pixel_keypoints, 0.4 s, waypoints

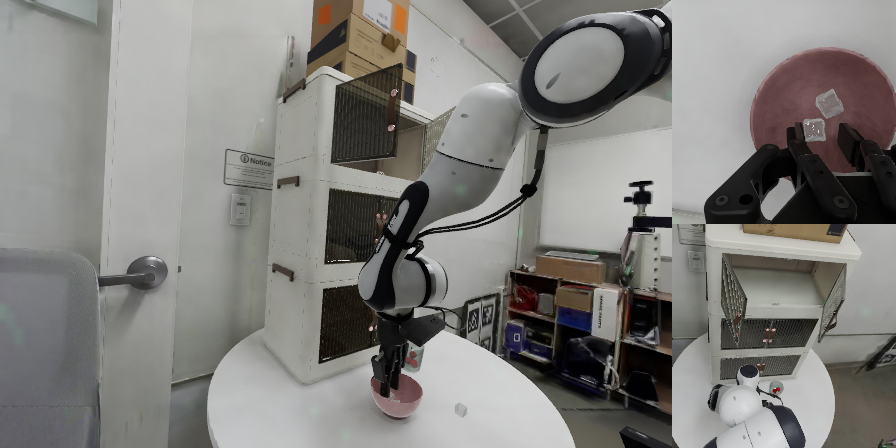R 127 386 637, -5 100 0, -66 -3 -75, 38. Camera 442, 7 -100 -2

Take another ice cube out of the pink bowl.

R554679508556744515543761508
